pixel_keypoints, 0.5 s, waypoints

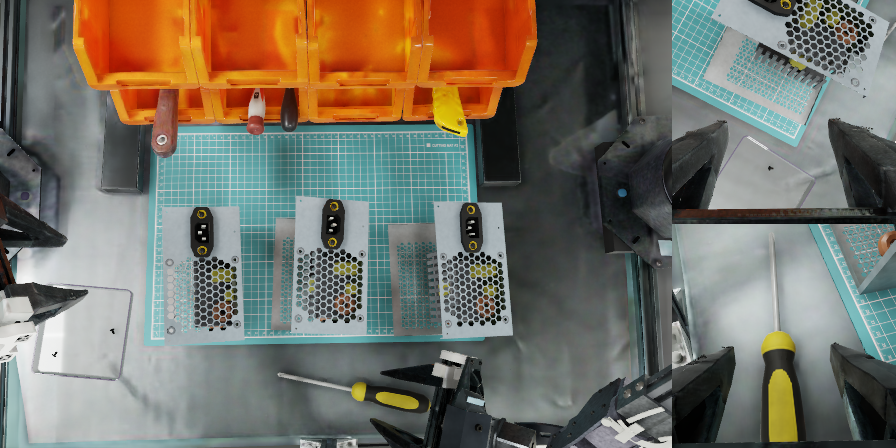R 64 214 725, -83 -13 54, 24 -96 15, 55. L -253 41 551, 53 5 85, 48 81 -34, 55. Camera 806, 2 -16 -99

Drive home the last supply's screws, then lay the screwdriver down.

R677830416564832422580727425 L113569501245620500217513502
